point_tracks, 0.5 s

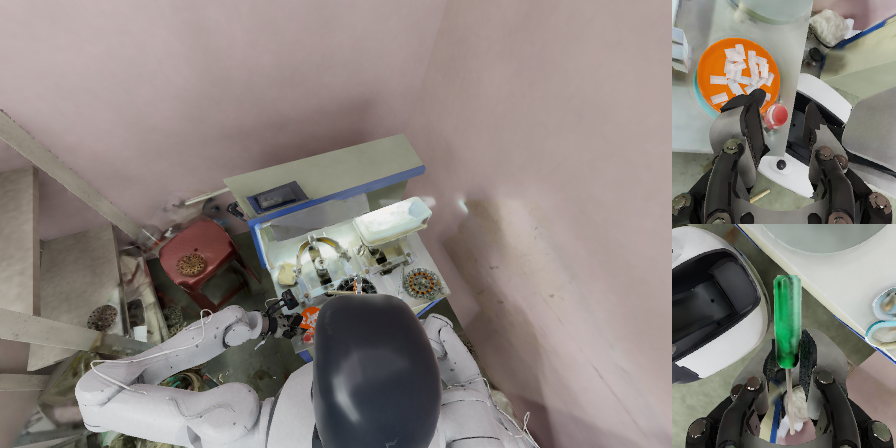R 193 391 1062, -39 29 87, 49 -73 47, 20. L -121 362 1032, 74 24 62, 49 44 -75, 29. Camera 1184, 2 -48 -88
0: (409.7, 333.0, 0.957)
1: (387.2, 336.9, 1.053)
2: (391.6, 327.0, 1.071)
10: (271.6, 326.0, 0.957)
11: (304.5, 331.9, 1.014)
12: (298.9, 322.0, 1.051)

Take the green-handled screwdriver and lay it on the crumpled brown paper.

0: (387.0, 340.7, 0.936)
1: (368.2, 347.3, 1.028)
2: (368.0, 341.2, 1.038)
10: (267.3, 339.8, 0.926)
11: (304.5, 343.4, 0.963)
12: (299.5, 334.3, 1.006)
